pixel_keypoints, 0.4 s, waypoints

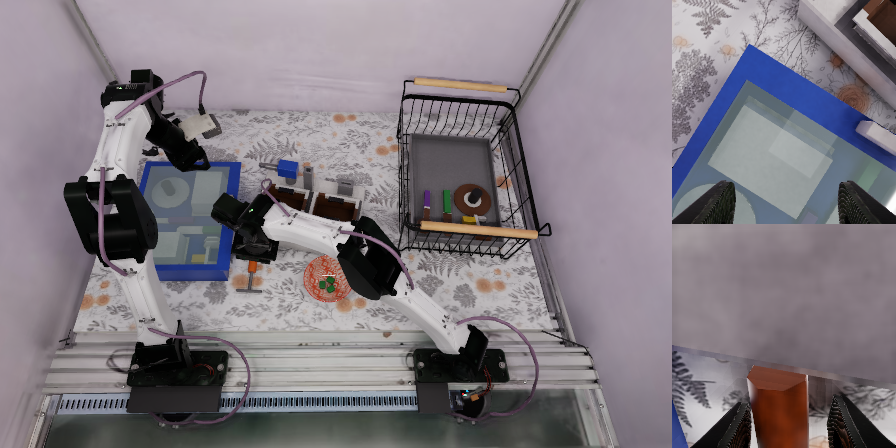R -203 80 1006, -22 40 89, 97 18 15, 32. L -317 -155 945, 31 25 92, 55 74 -39, 47. Camera 937, 4 -50 -87

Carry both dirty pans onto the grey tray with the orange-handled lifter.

R421522499414547501426549498 L330367500371414501361389499
